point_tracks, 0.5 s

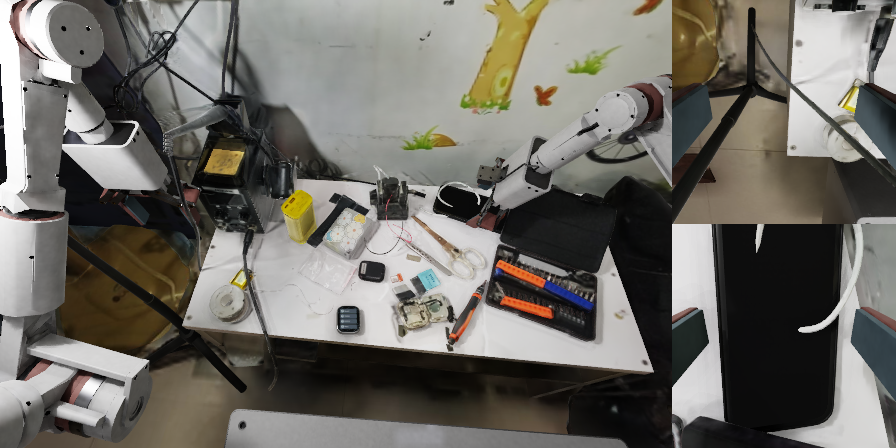R 277 -36 679, -11 28 95, 38 -87 30, 78. L -266 -5 557, 4 53 85, 100 4 -7, 78. Camera 583, -4 -54 -84
0: (512.8, 181.9, 0.564)
1: (469.8, 227.9, 0.664)
2: (482.8, 185.0, 0.693)
10: (130.9, 172.6, 0.455)
11: (200.7, 222.5, 0.553)
12: (142.3, 219.9, 0.560)

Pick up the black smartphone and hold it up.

0: (513.3, 177.6, 0.587)
1: (470.8, 228.5, 0.674)
2: (481.7, 190.0, 0.716)
10: (130.8, 172.5, 0.455)
11: (200.7, 222.4, 0.553)
12: (142.3, 219.9, 0.560)
